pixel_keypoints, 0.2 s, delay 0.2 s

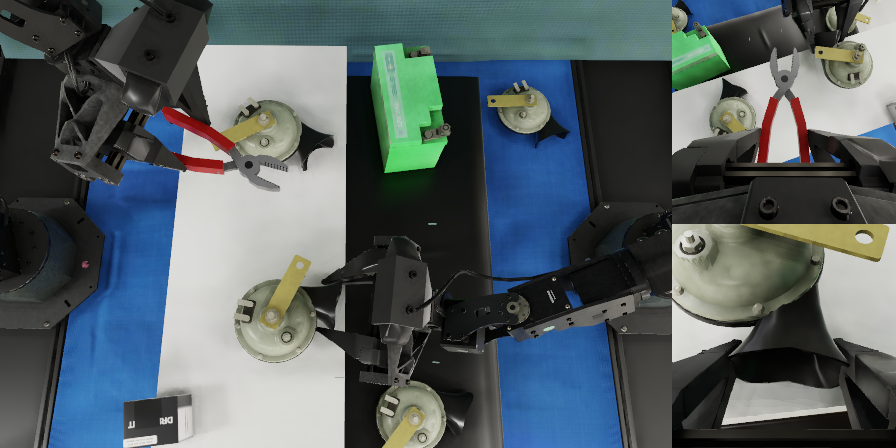R -9 92 582, -86 4 50, 12 -95 29, 48. L -139 -79 492, 41 42 81, -33 90 -29, 46. Camera 811, 0 -28 -96

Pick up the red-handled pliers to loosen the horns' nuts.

R591636535492641545495610522 L258225540337402525371326519
